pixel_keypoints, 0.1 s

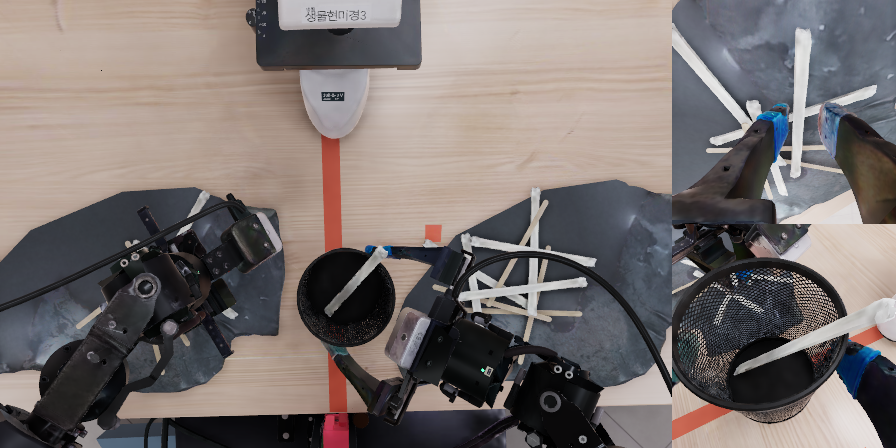R 15 70 577, -83 -37 41, 41 -91 1, 87. L -146 59 671, 0 2 100, 52 85 -2, 20. Camera 706, 0 -1 -100

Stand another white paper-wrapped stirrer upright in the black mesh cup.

R632696500502657500530563500 L338588496379600497358548497
